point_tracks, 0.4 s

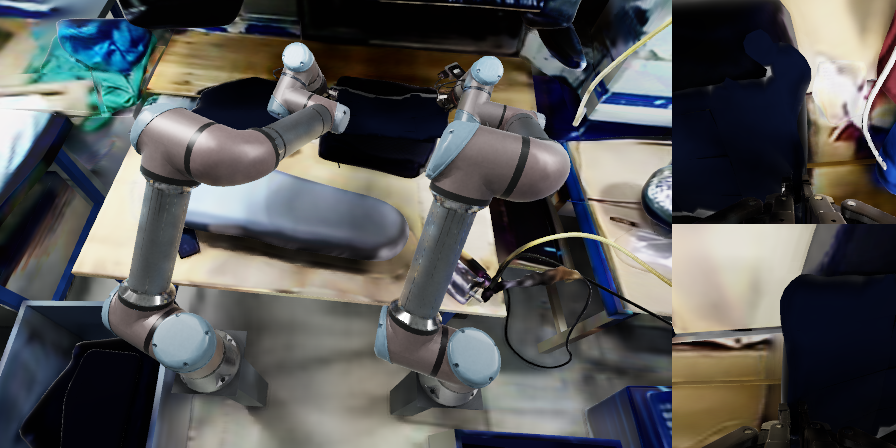R 383 -396 1299, -4 0 100, -99 -12 -4, 9. L -40 -421 1300, 21 5 98, -95 -24 21, 9. Camera 1041, 2 -51 -86
0: (461.7, 95.5, 1.179)
1: (452.9, 108.0, 1.299)
2: (444.5, 106.9, 1.298)
10: (315.1, 86.1, 1.182)
11: (320.3, 99.4, 1.303)
12: (328.3, 100.9, 1.297)

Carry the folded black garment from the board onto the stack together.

0: (460.2, 104.5, 1.209)
1: (450.4, 115.8, 1.329)
2: (444.8, 115.1, 1.328)
10: (313.3, 94.7, 1.212)
11: (319.7, 107.3, 1.331)
12: (325.1, 108.3, 1.327)
